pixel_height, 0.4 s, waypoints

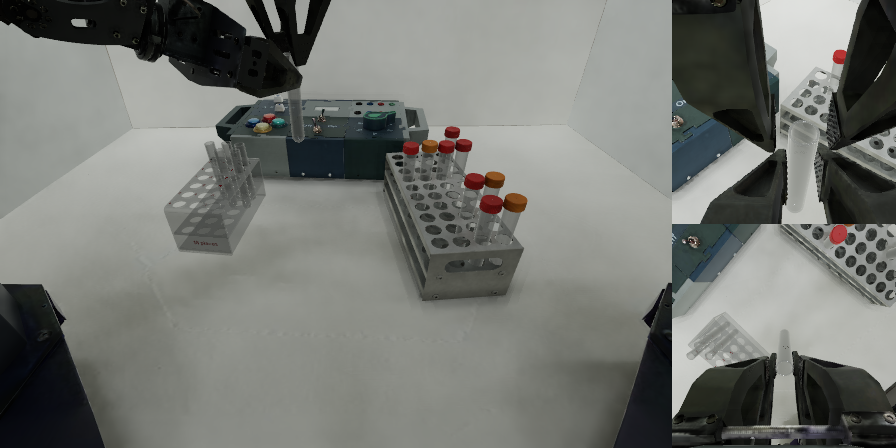R -51 70 401, 0 100 -1, 64 -1 -77, 24. L -57 95 395, 70 41 58, 64 -1 -77, 14. Camera 313, -1 60 80, 100 2 0

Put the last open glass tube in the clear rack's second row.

R309038254501505500501 L262083214499497500486
